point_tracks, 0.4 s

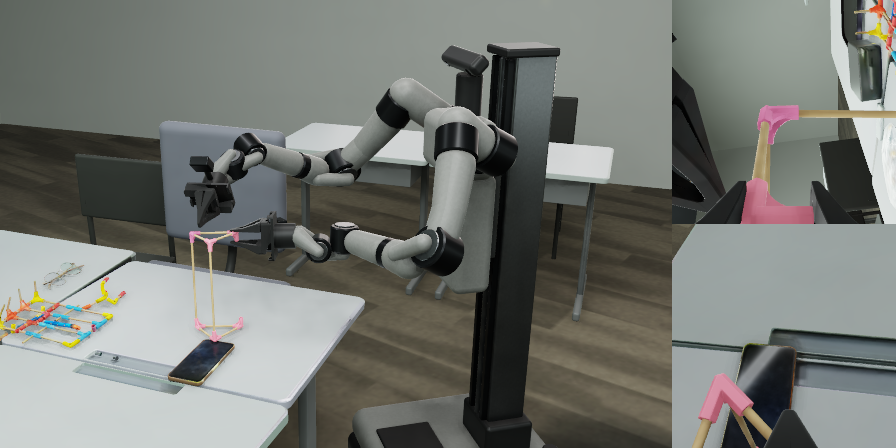R -293 -4 1676, -15 71 -68, -98 -3 19, 0. L -224 27 1730, -100 1 5, 2 98 21, 24. Base. Camera 832, 0 -94 -34
0: (214.6, 184.2, 1.758)
1: (204.7, 222.1, 1.674)
2: (195.9, 221.9, 1.678)
10: (288.9, 235.8, 1.724)
11: (235.9, 245.7, 1.735)
12: (235.0, 226.6, 1.726)
base: (0.000, 0.000, 0.000)

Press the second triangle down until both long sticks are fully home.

0: (213.4, 195.8, 1.754)
1: (203.2, 234.1, 1.669)
2: (194.4, 233.7, 1.673)
10: (288.9, 236.7, 1.725)
11: (235.7, 242.0, 1.734)
12: (235.2, 233.3, 1.729)
